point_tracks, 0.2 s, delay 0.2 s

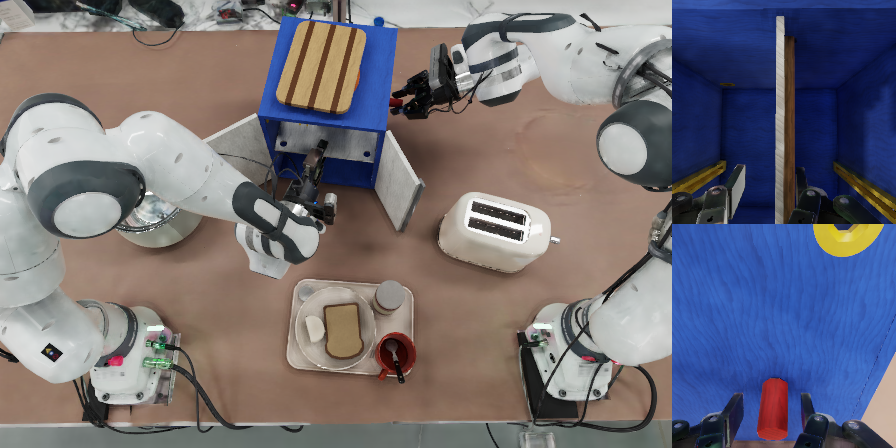R 163 -328 1082, -81 10 58, 14 -93 35, 49. L -34 -189 1015, 37 -87 33, 1 36 93, 42. Camera 1036, 0 -35 -94
0: (438.3, 90.3, 1.012)
1: (394.8, 113.7, 1.070)
2: (397.0, 92.9, 1.094)
10: (304.2, 189.4, 0.976)
11: (323.2, 155.9, 1.044)
12: (322.1, 143.0, 0.986)

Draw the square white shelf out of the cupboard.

0: (438.3, 90.3, 1.012)
1: (394.8, 113.6, 1.070)
2: (397.0, 93.0, 1.094)
10: (306.0, 189.2, 0.984)
11: (325.0, 151.9, 1.032)
12: (324.7, 147.8, 1.013)
